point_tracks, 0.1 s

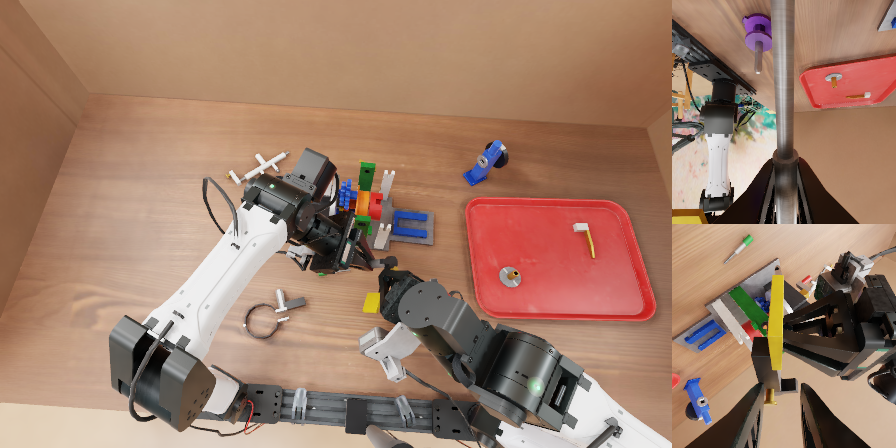R 85 87 592, -36 -36 86, -74 -46 -49, 25. L 54 68 665, 73 48 49, 30 -87 39, 15. Camera 868, 2 -40 -92
0: (436.0, 325.4, 0.489)
1: (400.4, 285.5, 0.603)
2: (381.1, 274.3, 0.581)
10: (315.1, 231.0, 0.606)
11: (369.9, 254.1, 0.672)
12: (364.5, 272.3, 0.658)

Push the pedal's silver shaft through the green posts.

0: (435.4, 326.9, 0.487)
1: (399.8, 287.3, 0.602)
2: (380.3, 275.9, 0.580)
10: (314.9, 230.7, 0.607)
11: (367.6, 257.4, 0.672)
12: (364.6, 267.8, 0.664)
